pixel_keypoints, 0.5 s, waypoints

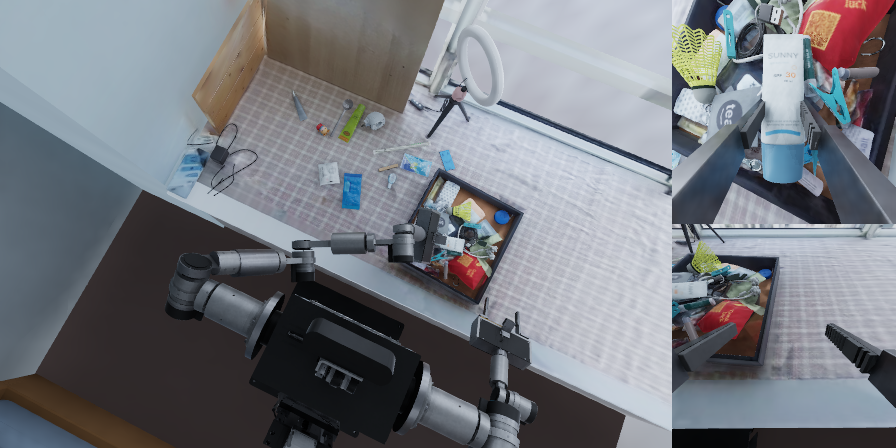R 508 258 1246, 34 -56 75, 90 43 -9, 92. L 337 55 1337, 52 14 84, -21 98 -3, 33. Camera 1408, 0 -20 -98

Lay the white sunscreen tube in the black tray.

R663671500648613500682638500 L590519501600542500605508501
